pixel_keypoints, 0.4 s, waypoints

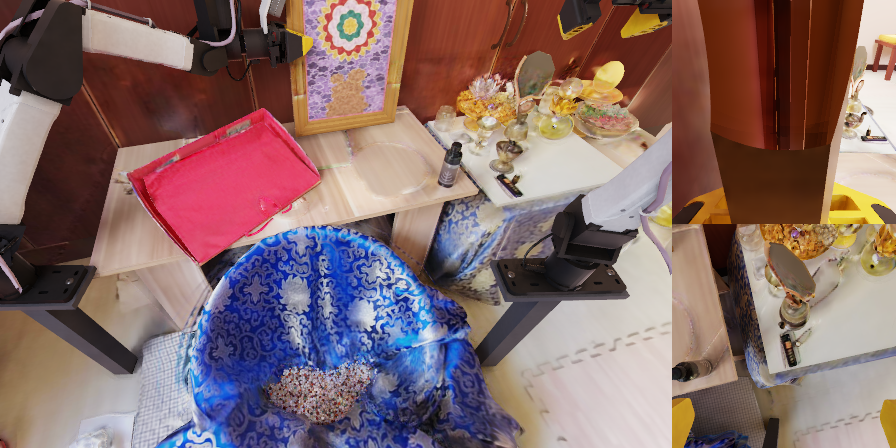R 428 -317 543, -2 21 98, 100 -4 3, 94. L -64 -398 721, 95 -19 22, 30 70 -65, 13. Camera 507, 1 -67 -74

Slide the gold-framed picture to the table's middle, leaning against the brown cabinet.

R834120500 L388209447449199446446194434
